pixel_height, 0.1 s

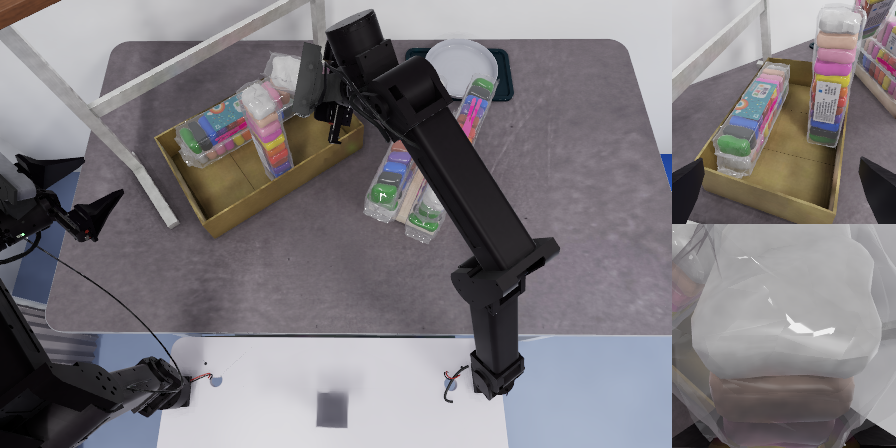R -26 547 452, -41 67 62, 20 -60 78, 40. L -381 570 289, 57 40 72, 78 0 -62, 88. Camera 868, -1 94 35, 100 1 0

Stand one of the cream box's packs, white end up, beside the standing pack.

R316070333495518528460
